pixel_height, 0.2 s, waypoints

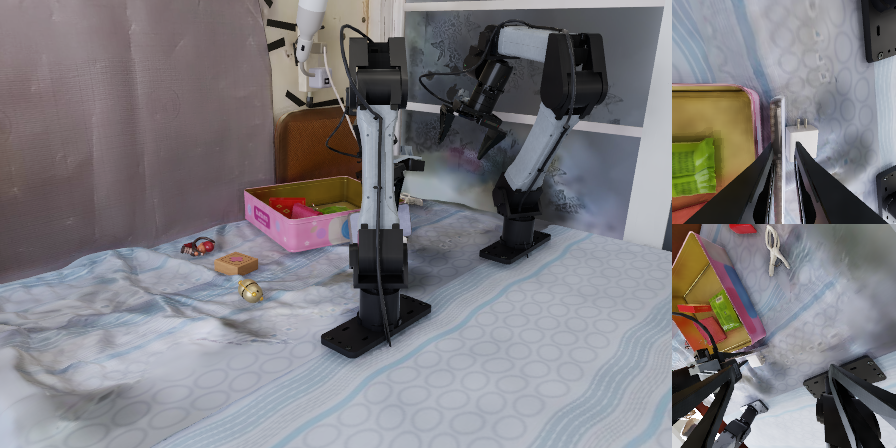R 280 259 1266, -37 93 6, 93 37 6, 98. L 116 371 1169, 29 96 -4, 49 -19 -85, 23. Camera 455, 0 33 94, 100 0 0

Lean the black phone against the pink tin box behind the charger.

R461146197500500500501 L389200096502500499501
